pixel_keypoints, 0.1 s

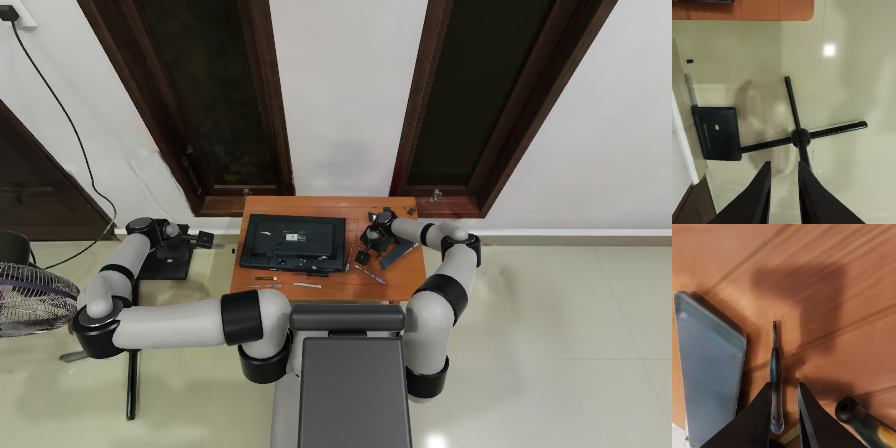R 157 91 1335, 21 51 84, -80 -40 45, 16. L -445 92 1091, -1 54 84, 0 84 -54, 17. Camera 1191, 1 -54 -84

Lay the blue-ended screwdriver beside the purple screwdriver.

R543514496551543497539534499 L334515500348557498351536502
